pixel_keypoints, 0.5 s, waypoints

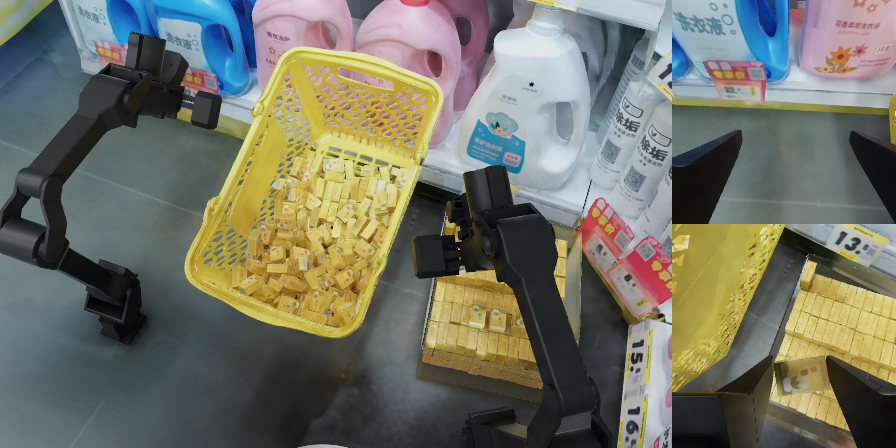R 203 51 991, -6 13 99, 99 -9 7, 38. L -276 -231 1198, 28 -15 95, 93 28 -23, 86. Camera 1064, 0 -63 -78

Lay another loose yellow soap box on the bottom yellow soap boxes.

R664584583637598576667615563 L321316500
